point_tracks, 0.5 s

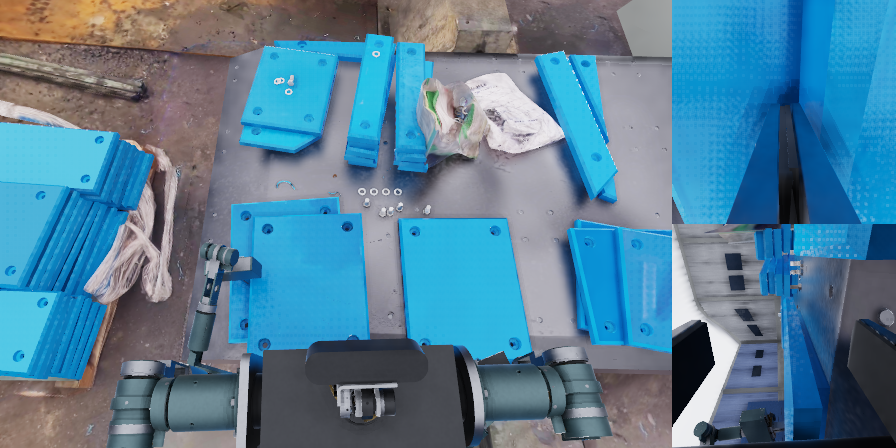R 196 449 1228, -6 -92 39, -2 39 92, 66. L -292 183 1356, 18 39 90, 98 -11 -15, 0. Camera 1396, 1 -36 -93
0: (407.0, 418.6, 1.181)
1: (404.1, 373.4, 1.188)
2: (399.4, 375.1, 1.267)
10: (232.7, 268.9, 1.248)
11: (250.4, 279.3, 1.355)
12: (244.7, 279.8, 1.358)

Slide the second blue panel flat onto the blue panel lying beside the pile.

0: (407.0, 418.6, 1.180)
1: (404.1, 373.4, 1.188)
2: (399.4, 375.1, 1.267)
10: (238.6, 267.9, 1.249)
11: (256.2, 278.3, 1.355)
12: (250.5, 278.8, 1.358)
